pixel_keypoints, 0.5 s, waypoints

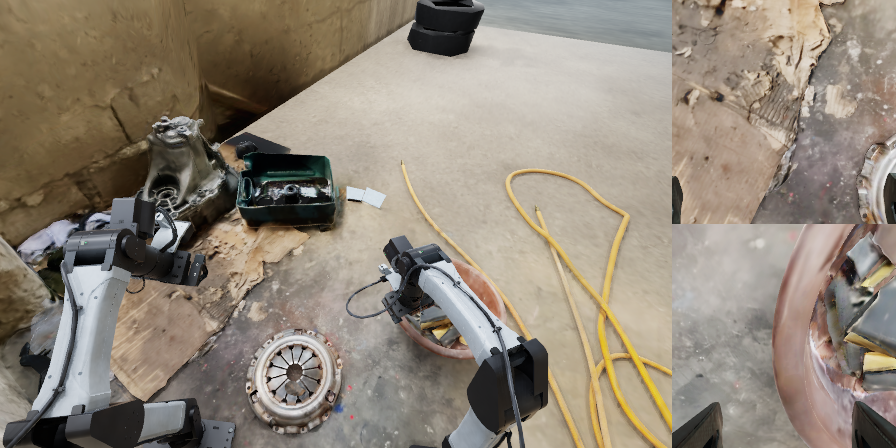R 181 233 776, 5 65 76, 91 -34 23, 65. L -353 106 679, 2 28 96, 99 11 -5, 98. Camera 882, 3 -68 -73

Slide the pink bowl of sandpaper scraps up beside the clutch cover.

R575599516553642512583620514 L315556500
